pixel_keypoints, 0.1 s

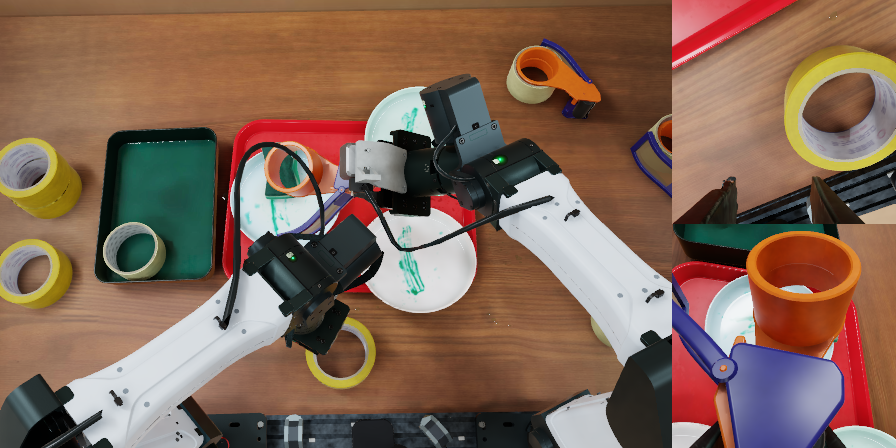R 37 -58 757, -68 3 73, 2 -100 5, 37. L -42 133 759, -1 33 94, 88 46 -16, 35. Camera 890, -2 -33 -94

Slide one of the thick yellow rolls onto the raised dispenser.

R599422500527447501527424499 L469627511493668508454638509
